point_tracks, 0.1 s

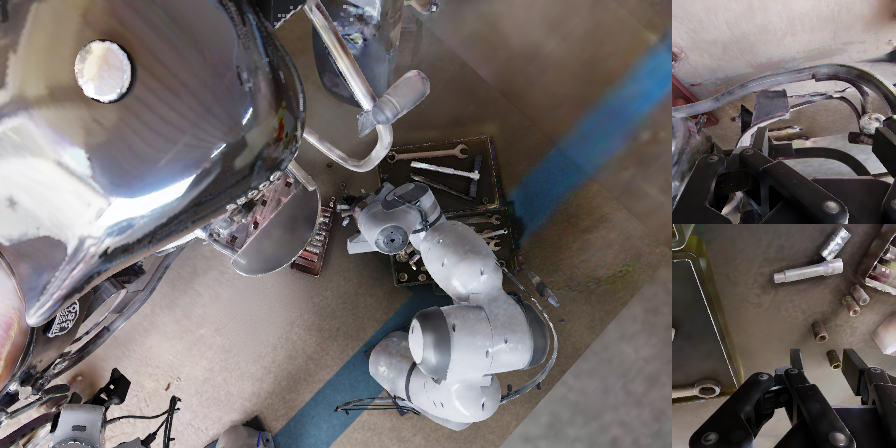R 52 -79 1347, -20 -33 92, -98 9 -18, 41. L -488 326 998, -25 -32 91, -86 51 -6, 89. Camera 1399, 1 -10 -100
0: (365.9, 208.5, 1.237)
1: (365.4, 194.5, 1.353)
2: (344.1, 196.3, 1.342)
10: (85.0, 424.0, 0.888)
11: (74.4, 397.4, 0.994)
12: (121.3, 369.3, 1.001)

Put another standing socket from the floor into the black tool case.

0: (358.0, 208.5, 1.242)
1: (356.4, 195.0, 1.359)
2: (335.2, 197.4, 1.346)
